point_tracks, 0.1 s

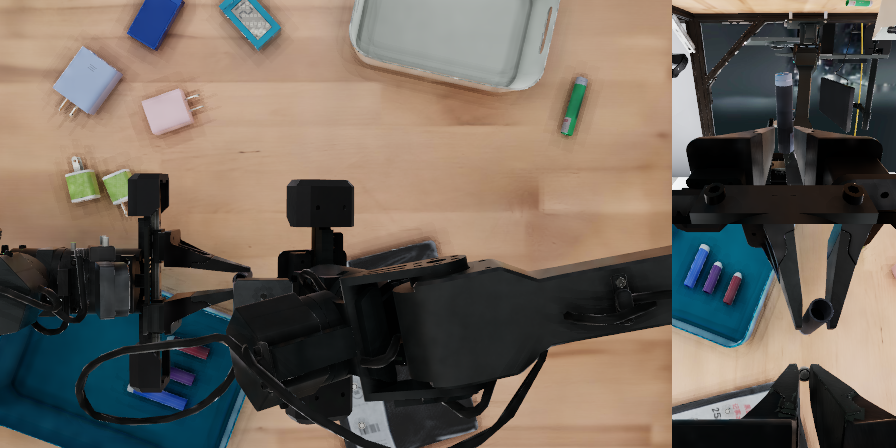R -44 56 677, -47 -3 88, 1 -100 -3, 6. L -87 49 690, 100 0 4, 0 -100 -4, 14. Camera 858, 1 4 -100
0: (352.6, 307.4, 0.571)
1: (284.6, 305.2, 0.677)
2: (284.7, 274.6, 0.677)
10: (97.3, 280.7, 0.686)
11: (236.5, 260.7, 0.689)
12: (236.6, 300.1, 0.691)

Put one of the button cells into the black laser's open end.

0: (336.1, 305.1, 0.551)
1: (264.8, 298.7, 0.656)
2: (264.8, 274.6, 0.655)
10: (97.2, 280.4, 0.686)
11: (236.5, 269.1, 0.690)
12: (236.5, 292.0, 0.691)
